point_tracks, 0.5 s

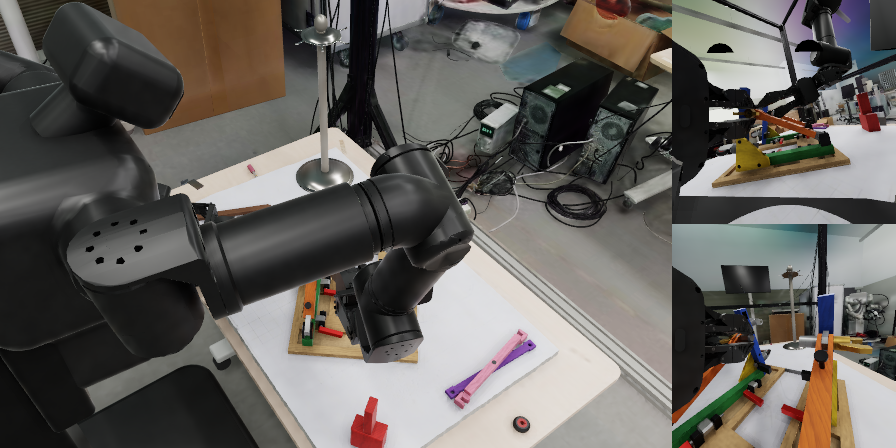R -14 45 1157, -33 -49 81, 0 85 52, 18. L -76 36 1172, 100 5 -6, 2 54 84, 19. Camera 977, 0 -72 -70
0: (350.0, 281.8, 1.060)
1: (328.7, 239.0, 1.147)
2: (328.9, 255.0, 1.167)
10: (238.1, 238.9, 1.179)
11: (298.4, 246.9, 1.189)
12: (297.0, 236.7, 1.156)

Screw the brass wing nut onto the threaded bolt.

0: (349.6, 281.7, 1.060)
1: (328.3, 242.6, 1.152)
2: (328.4, 251.1, 1.162)
10: (239.1, 238.7, 1.178)
11: (299.3, 240.7, 1.180)
12: (297.9, 243.3, 1.160)
